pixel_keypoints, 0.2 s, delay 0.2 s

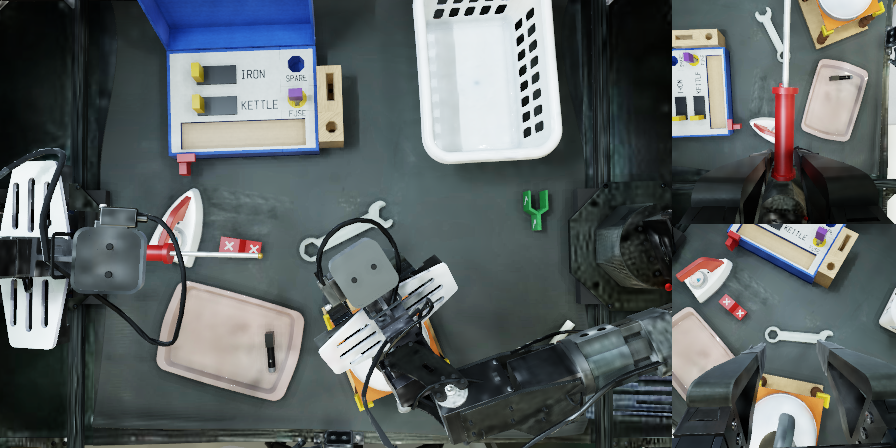R 18 50 593, -37 -47 80, 83 -56 5, 44. L -225 28 518, 26 4 96, 0 100 -4, 16. Camera 857, -1 -4 -100

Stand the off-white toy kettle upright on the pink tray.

R607868440535746457592708452 L174546498277558499278528498
